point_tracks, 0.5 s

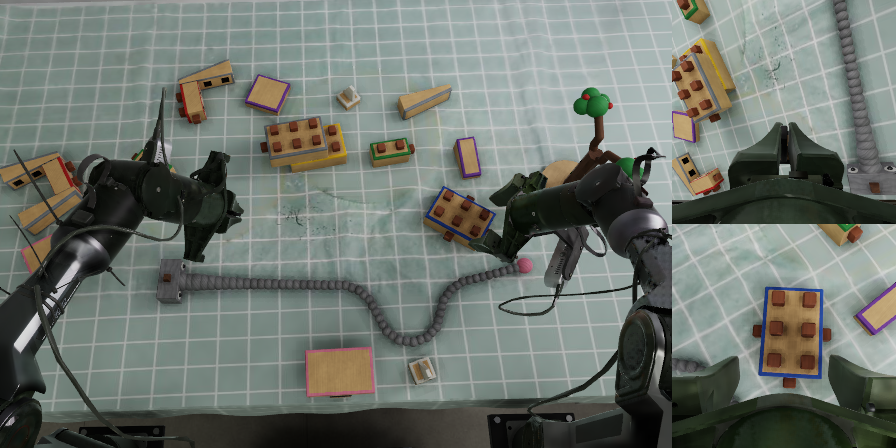R 234 -1 858, -42 14 90, 47 -81 34, 78. L -146 -16 795, 30 10 95, -24 97 -2, 5. Camera 856, 0 -38 -93
0: (548.6, 210.8, 0.750)
1: (476.7, 249.6, 0.841)
2: (501.0, 197.8, 0.875)
10: (185.2, 201.2, 0.681)
11: (230.4, 221.4, 0.795)
12: (234.8, 204.1, 0.795)

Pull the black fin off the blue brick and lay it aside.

0: (551.5, 207.5, 0.746)
1: (479.3, 245.1, 0.839)
2: (504.0, 192.8, 0.870)
10: (140.3, 189.0, 0.737)
11: (200.8, 216.7, 0.838)
12: (201.2, 203.9, 0.843)
